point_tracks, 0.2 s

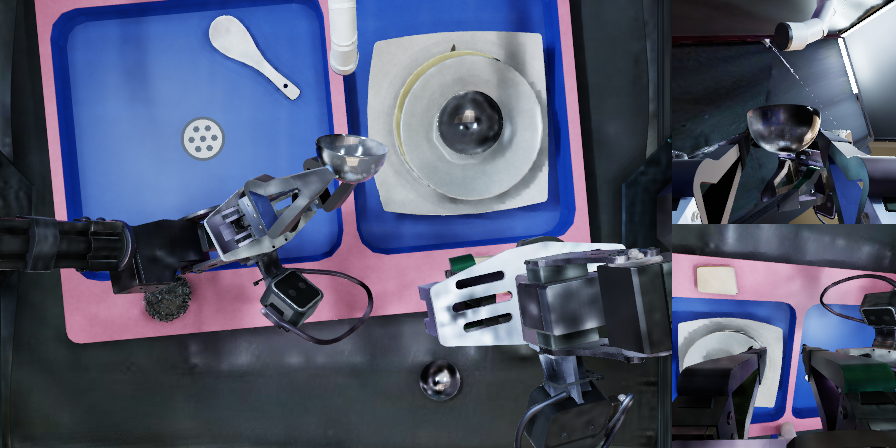R 115 45 570, -21 3 98, -96 18 -21, 26. L 6 -46 588, 75 -31 -58, -51 30 -81, 52. Camera 859, 1 1 -100
0: (545.7, 286.5, 0.452)
1: (497.5, 272.5, 0.575)
2: (447.3, 283.2, 0.565)
10: (249.9, 214.8, 0.658)
11: (321.1, 181.0, 0.559)
12: (362.5, 161.3, 0.617)

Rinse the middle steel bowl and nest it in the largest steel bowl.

0: (545.6, 286.3, 0.452)
1: (498.2, 272.3, 0.575)
2: (446.6, 283.3, 0.565)
10: (252.9, 210.4, 0.664)
11: (337.6, 191.3, 0.572)
12: (353.7, 142.0, 0.618)
